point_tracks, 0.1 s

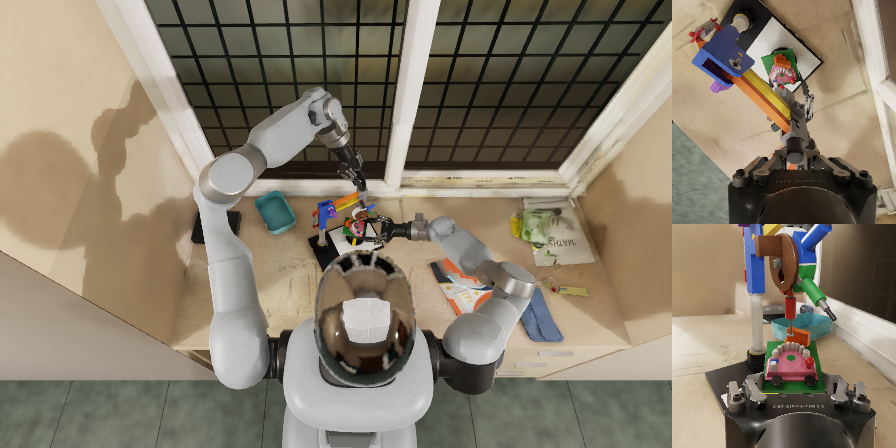R 92 21 1409, -95 -2 33, 18 -85 49, 70. L 83 -122 1197, 43 61 67, 43 -79 44, 20. Camera 1309, -2 -50 -86
0: (392.8, 230.2, 1.370)
1: (358.9, 240.1, 1.387)
2: (362.6, 219.3, 1.431)
10: (346.6, 158.0, 1.117)
11: (364.9, 180.8, 1.205)
12: (359.8, 190.2, 1.188)

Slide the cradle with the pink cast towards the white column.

0: (390.2, 231.2, 1.369)
1: (357.2, 236.2, 1.395)
2: (359.1, 225.0, 1.419)
10: (346.6, 158.0, 1.117)
11: (363.6, 183.1, 1.201)
12: (361.1, 187.8, 1.192)
